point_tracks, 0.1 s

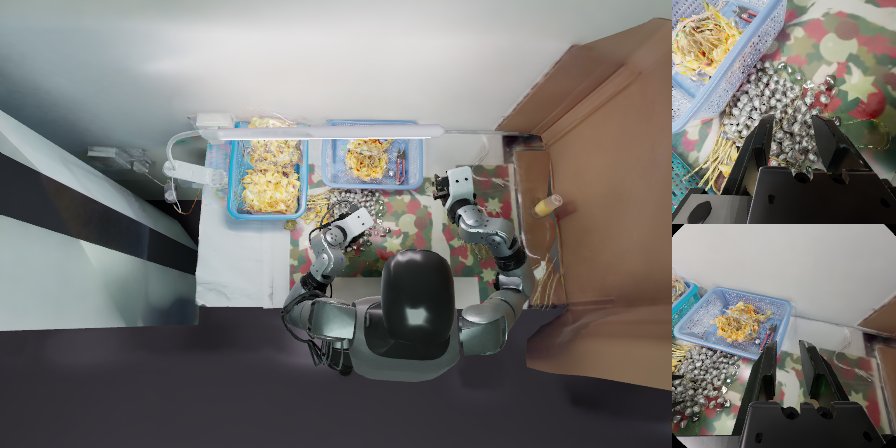R 255 -113 995, -19 -71 68, 98 -21 5, 22. L 57 -1 1104, 49 -26 84, 52 85 -4, 41. Camera 1129, 0 -22 -98
0: (463.2, 211.1, 0.913)
1: (434.4, 178.4, 0.994)
2: (451.6, 174.7, 0.996)
10: (335.3, 236.4, 1.004)
11: (363.5, 233.5, 1.103)
12: (351.4, 213.9, 1.105)

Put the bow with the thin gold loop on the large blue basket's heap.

0: (463.1, 211.1, 0.914)
1: (434.6, 178.4, 0.994)
2: (451.4, 174.8, 0.997)
10: (350.2, 251.6, 1.003)
11: (378.2, 259.0, 1.096)
12: (372.4, 236.7, 1.105)
